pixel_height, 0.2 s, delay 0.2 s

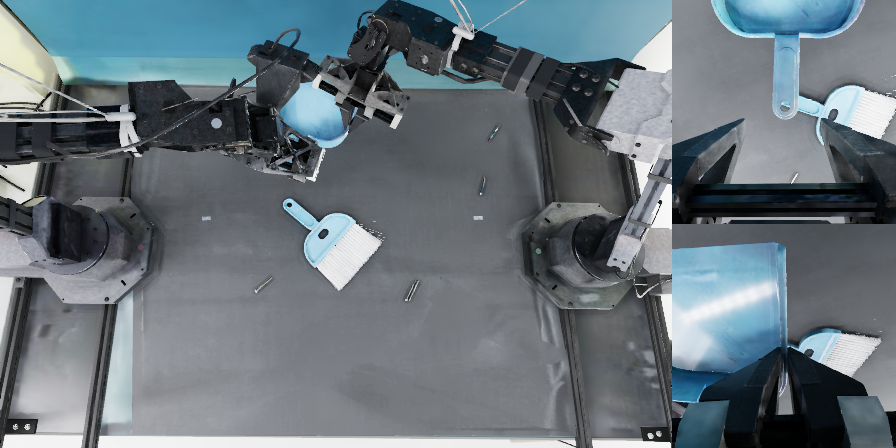R 32 662 360, -20 96 -19, 89 10 -45, 2. L -81 595 271, 10 96 28, 94 1 -35, 56. Camera 815, 1 96 26, 100 -1 0

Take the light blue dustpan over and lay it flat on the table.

R349122160501500502498 L279151229501499498499
